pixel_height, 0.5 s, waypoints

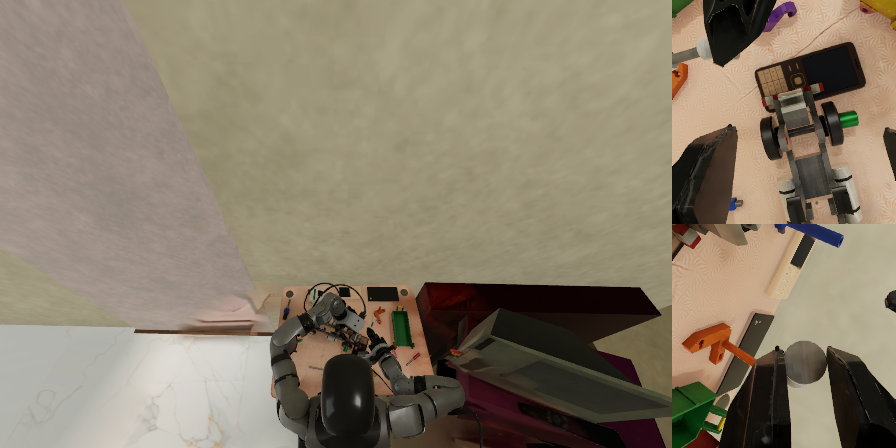R 153 1023 327, -27 49 83, -47 -82 33, 19. L 82 1000 325, 44 87 -24, -59 7 -81, 69. Camera 1145, 2 77 64, 100 -2 0

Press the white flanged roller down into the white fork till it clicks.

R361340103514495499481 L352331144500500500501
